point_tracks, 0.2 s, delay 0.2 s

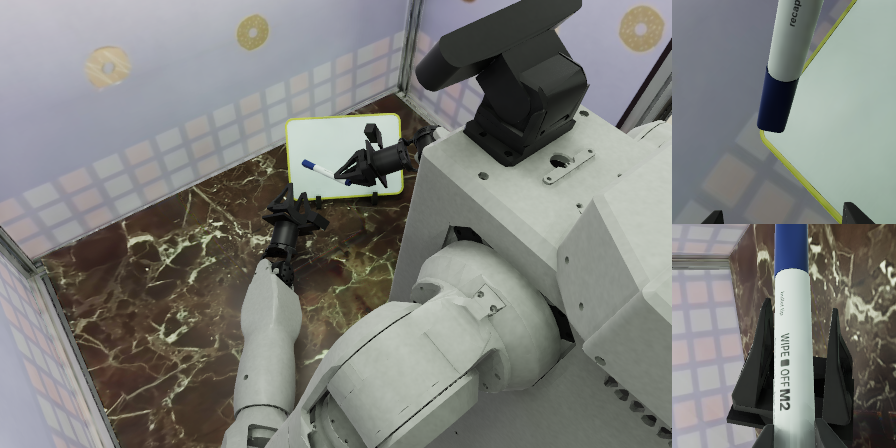R 11 -107 1109, -90 27 34, 43 45 79, 15. L -93 -74 1154, 19 -89 42, 59 44 68, 44. Camera 1030, 2 -59 -80
0: (391.1, 159.8, 1.068)
1: (337.4, 172.3, 1.095)
2: (343.9, 180.4, 1.122)
10: (284.4, 238.6, 1.104)
11: (304.8, 198.7, 1.176)
12: (287.2, 185.4, 1.132)

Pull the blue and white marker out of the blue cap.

0: (383.7, 159.9, 1.072)
1: (331.3, 174.8, 1.098)
2: (335.0, 180.2, 1.113)
10: (278.7, 238.2, 1.101)
11: (301.9, 197.9, 1.168)
12: (285.7, 184.1, 1.121)
